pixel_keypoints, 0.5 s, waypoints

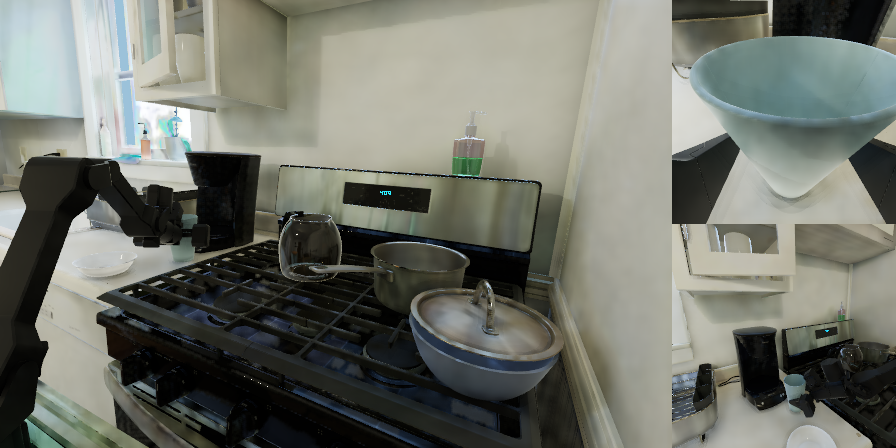R -447 44 945, -11 18 98, 99 2 11, 86. Camera 319, 4 -98 -21

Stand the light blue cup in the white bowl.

R331513500332522501362523499
